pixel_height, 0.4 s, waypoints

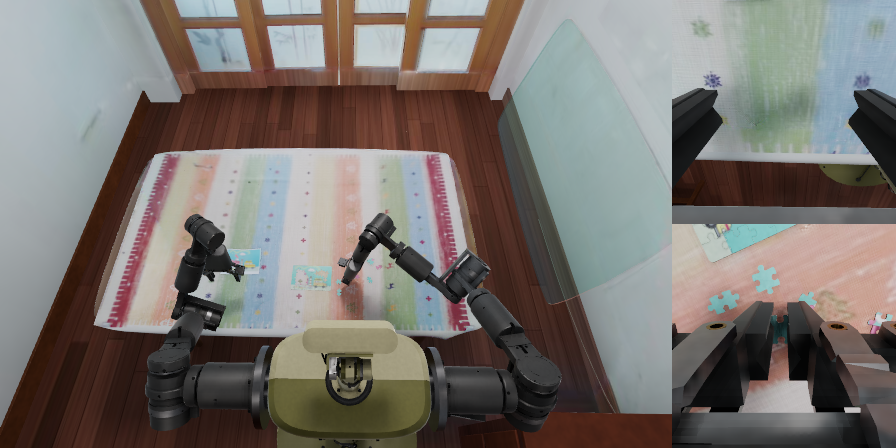R 16 1283 544, -17 98 8, 43 0 90, 9. L -412 1218 513, -1 100 -7, 100 1 -1, 78. Camera 1331, -2 86 52, 100 2 0

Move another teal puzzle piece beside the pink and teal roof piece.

R348284030500468501499 L226280111500500500500
